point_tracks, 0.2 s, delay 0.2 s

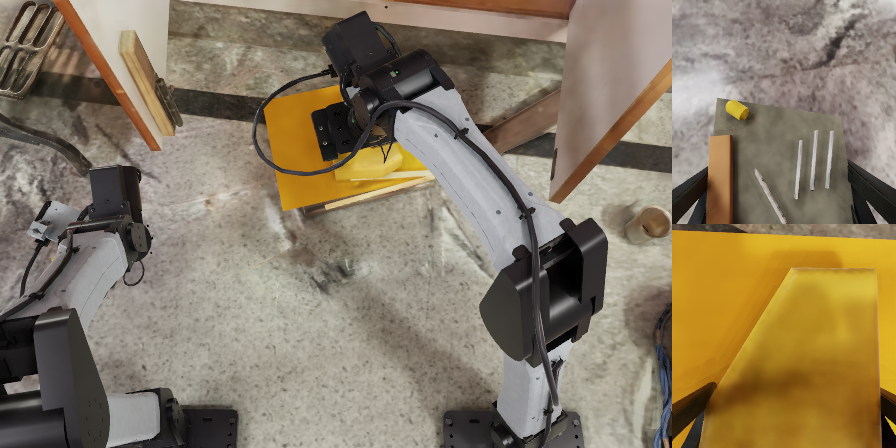R 32 -132 796, -12 1 99, 96 -27 12, 90. L -384 46 864, -61 12 79, 29 -88 37, 84. Camera 872, -1 -36 -93
0: (374.3, 115.8, 0.677)
1: (322.2, 142.5, 0.789)
2: (394.0, 123.8, 0.803)
10: (114.0, 246.2, 0.769)
11: (106.8, 224.1, 0.883)
12: (76.6, 283.7, 0.845)

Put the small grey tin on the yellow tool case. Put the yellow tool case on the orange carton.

0: (370.9, 117.0, 0.689)
1: (318.3, 139.1, 0.803)
2: (395.3, 120.3, 0.814)
10: (134.9, 244.7, 0.724)
11: (135.6, 215.9, 0.840)
12: (94.0, 268.8, 0.808)
